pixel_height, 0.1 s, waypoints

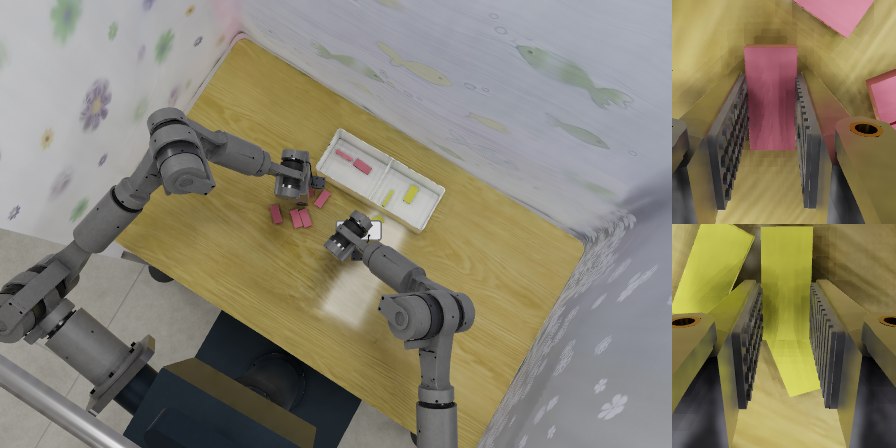R 43 1434 176, 0 100 0, -100 0 0, 19. L -85 1442 301, 1 100 0, -4 0 -100, 19. Camera 1458, 0 99 15, 100 0 0

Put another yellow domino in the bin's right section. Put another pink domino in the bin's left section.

R356242024500500501496 L304192015500500500495
